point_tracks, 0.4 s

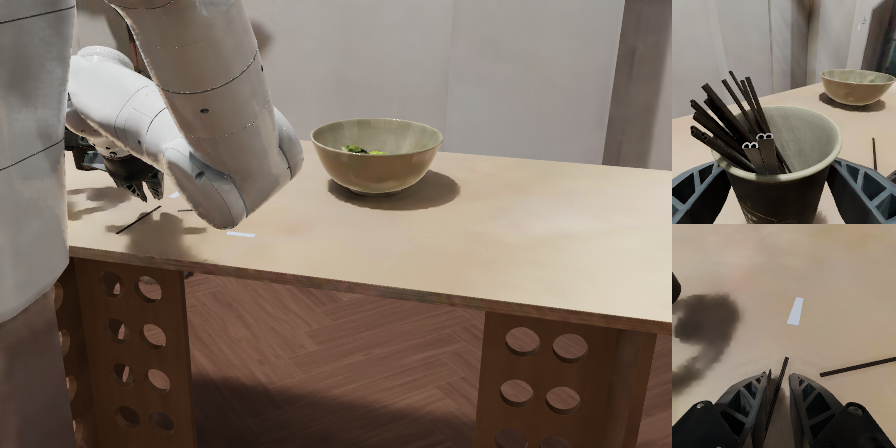R -293 -42 1211, 4 46 89, 100 3 -6, 15. L -399 -145 1252, 79 2 62, 58 32 -75, 63. Camera 450, 0 -92 -38
0: (129.0, 156.5, 1.104)
1: (139.0, 197.1, 1.212)
2: (161.1, 197.6, 1.210)
10: (13.9, 127.6, 1.178)
11: (99.8, 141.1, 1.221)
12: (82.5, 129.4, 1.283)

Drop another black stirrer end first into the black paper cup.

0: (128.8, 165.3, 1.109)
1: (138.6, 205.4, 1.217)
2: (161.1, 206.0, 1.214)
10: (14.0, 127.6, 1.178)
11: (99.1, 140.7, 1.224)
12: (83.1, 129.9, 1.281)
